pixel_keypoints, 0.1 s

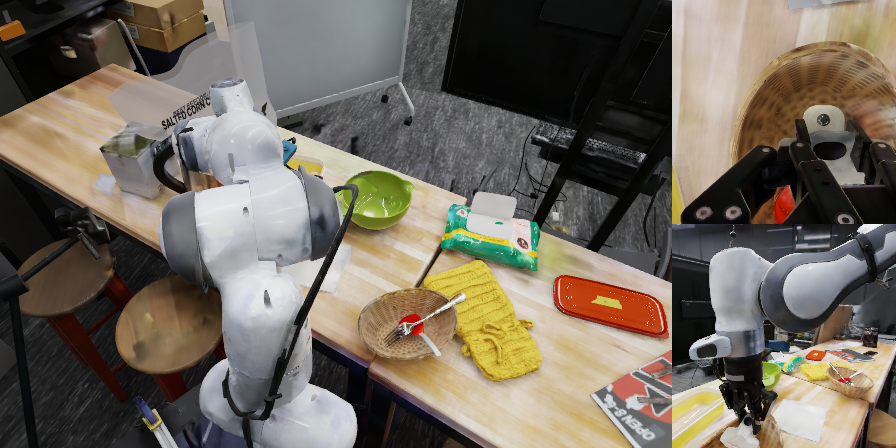R -202 -39 1113, 6 73 68, -38 65 -66, 34. Camera 860, 0 -69 -73

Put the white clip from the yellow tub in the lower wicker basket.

R415434506428484498423492518
